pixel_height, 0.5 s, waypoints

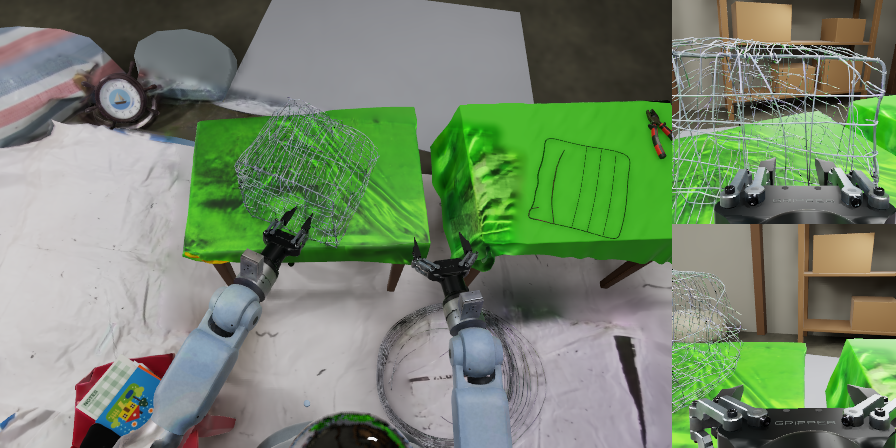R 228 1100 481, -14 25 96, 99 1 14, 103. L -82 1098 536, 42 29 86, 90 -3 -43, 41. Camera 1231, 0 91 42, 100 0 0

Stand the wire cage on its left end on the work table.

L303213132500500500459
